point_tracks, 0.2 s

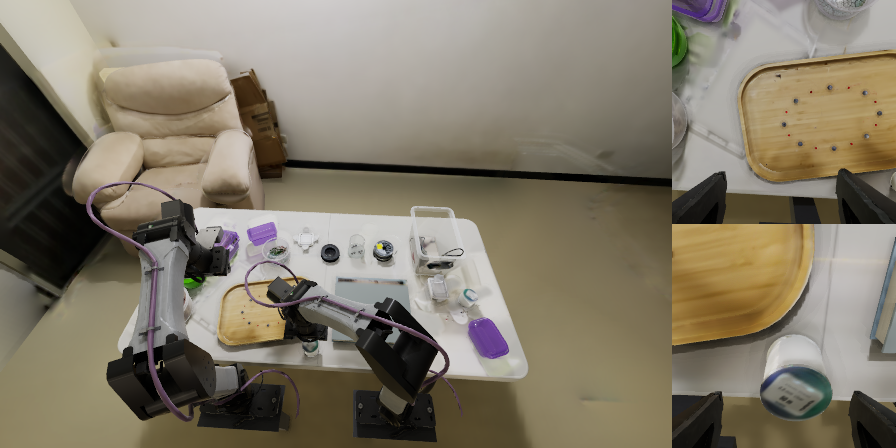R -81 315 769, -3 63 78, 100 4 0, 63. L -318 122 711, 2 42 91, 100 -6 1, 56. Camera 875, 1 -64 -77
0: (305.3, 318.8, 0.675)
1: (293.4, 333.0, 0.768)
2: (322.4, 334.1, 0.769)
10: (193.9, 256.0, 0.602)
11: (230.8, 269.0, 0.711)
12: (202.3, 270.9, 0.711)

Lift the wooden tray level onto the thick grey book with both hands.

0: (308.4, 294.4, 0.719)
1: (298.9, 312.9, 0.808)
2: (323.8, 310.8, 0.813)
10: (194.7, 270.2, 0.675)
11: (221.9, 287.5, 0.774)
12: (203.3, 289.5, 0.771)
